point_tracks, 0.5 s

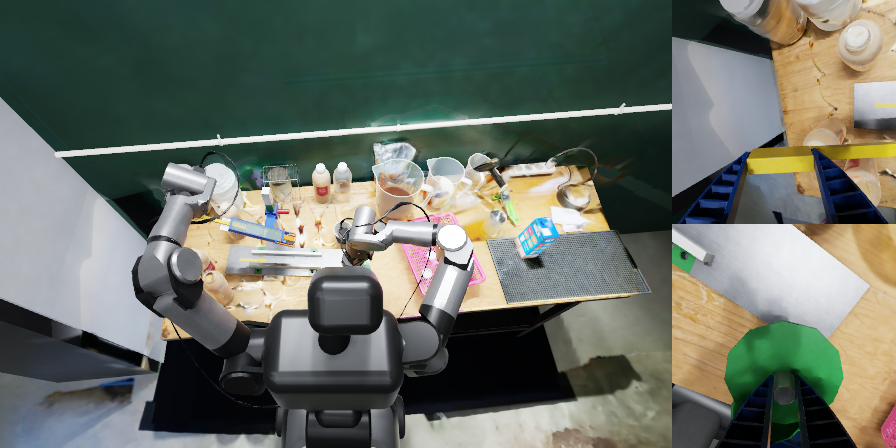R 76 158 1308, -2 48 88, 85 -45 27, 18. L -484 -44 1149, -41 21 89, 90 26 35, 55. Camera 1344, -2 -51 -86
0: (359.2, 253.7, 1.203)
1: (352.2, 269.3, 1.303)
2: (360.8, 264.4, 1.313)
10: (187.8, 200.5, 1.042)
11: (198.4, 213.6, 1.162)
12: (174.1, 207.4, 1.136)

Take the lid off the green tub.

0: (356.8, 243.5, 1.278)
1: (352.5, 257.7, 1.381)
2: (357.8, 255.7, 1.385)
10: (187.8, 200.5, 1.042)
11: (195.8, 213.1, 1.159)
12: (176.8, 208.2, 1.139)
